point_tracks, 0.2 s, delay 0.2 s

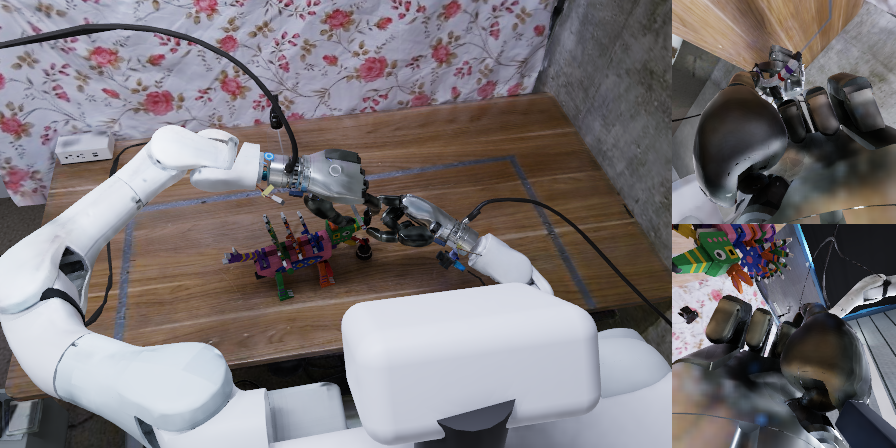R 58 6 1005, -93 31 -20, 35 89 -28, 1, tips 6 -166 232, 6 -174 234, 9 -149 145, 31 -152 139, 49 -153 126. L 44 -11 976, 34 46 82, 90 -42 -14, 19, tips -31 157 224, -30 184 221, -17 158 128, 3 162 122, 21 171 111. Camera 1060, 0 -62 -78
0: (424.6, 207.8, 1.029)
1: (364.8, 222.0, 1.008)
2: (369.0, 232.0, 1.002)
3: (0.006, -0.166, 0.232)
4: (0.006, -0.174, 0.234)
5: (0.009, -0.149, 0.145)
6: (0.031, -0.152, 0.139)
7: (0.049, -0.153, 0.126)
10: (337.6, 183.3, 0.878)
11: (369.7, 213.5, 0.974)
12: (350.6, 222.5, 0.979)
13: (-0.031, 0.157, 0.224)
14: (-0.030, 0.184, 0.221)
15: (-0.017, 0.158, 0.128)
16: (0.003, 0.162, 0.122)
17: (0.021, 0.171, 0.111)

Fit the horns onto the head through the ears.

0: (424.6, 207.8, 1.029)
1: (365.0, 222.2, 1.008)
2: (369.0, 231.8, 1.002)
10: (337.5, 184.8, 0.881)
11: (370.1, 214.8, 0.976)
12: (349.9, 224.3, 0.981)
13: (-0.031, 0.158, 0.224)
